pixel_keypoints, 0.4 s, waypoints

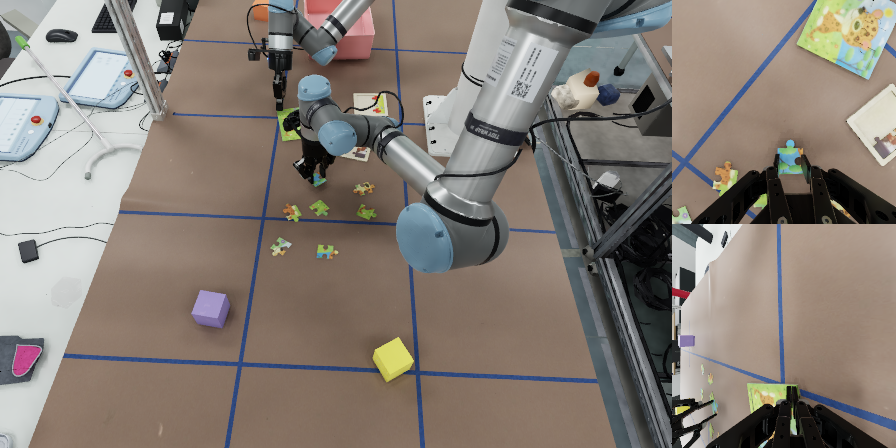R -184 -381 1466, -6 93 35, 5 -35 94, 5. L -55 -136 1286, -2 57 82, 80 -49 36, 39. Camera 1017, 2 -56 -82

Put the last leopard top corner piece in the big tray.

R445269502444326505445326499 L480324555483362553478379550
